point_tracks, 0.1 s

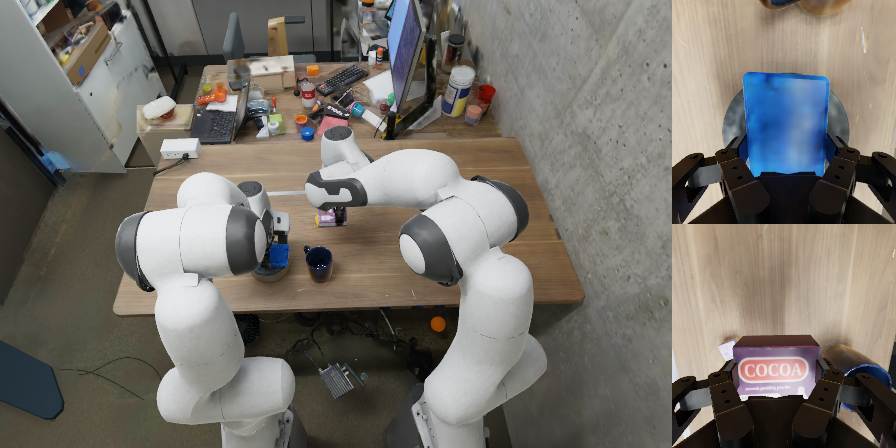R 8 -34 1228, 1 58 82, 5 82 -58, 65. L -217 99 1258, 1 57 82, 5 82 -57, 70. Camera 1152, -1 -57 -82
0: (338.3, 187.8, 1.130)
1: (337.8, 202.3, 1.252)
2: (339.2, 224.1, 1.203)
10: (261.9, 234.2, 1.160)
11: (267.3, 267.4, 1.233)
12: (268.7, 243.0, 1.284)

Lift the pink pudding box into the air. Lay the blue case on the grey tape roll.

0: (338.2, 187.8, 1.129)
1: (338.1, 207.3, 1.240)
2: (338.8, 218.7, 1.214)
10: (262.0, 234.2, 1.160)
11: (267.6, 262.6, 1.242)
12: (268.4, 247.6, 1.274)
